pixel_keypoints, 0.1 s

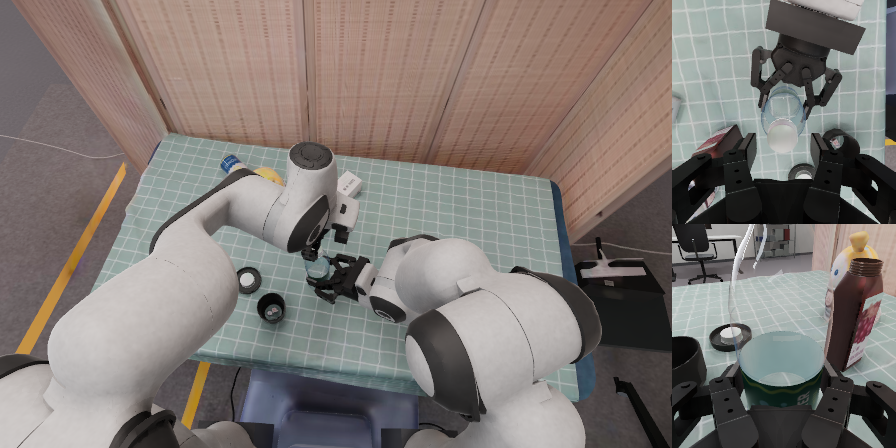R -50 127 1016, -83 -25 50, 49 -75 44, 61. L -47 49 875, -2 48 87, -24 85 -48, 49. Camera 1041, 2 -48 -88

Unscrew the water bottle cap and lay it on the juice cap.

R519590500478578509485559491 L479496510476552510484514509
